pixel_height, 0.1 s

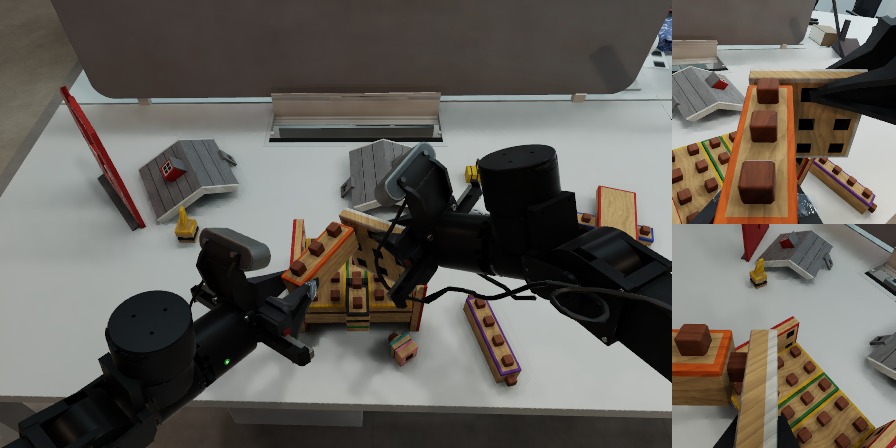R 41 446 358, -70 49 53, 59 -3 81, 15. L -57 457 300, 65 21 73, 76 -25 -60, 31. Camera 701, -3 77 64, 100 3 0

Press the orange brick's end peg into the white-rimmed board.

R386232255500502500485 L300279245501498500469
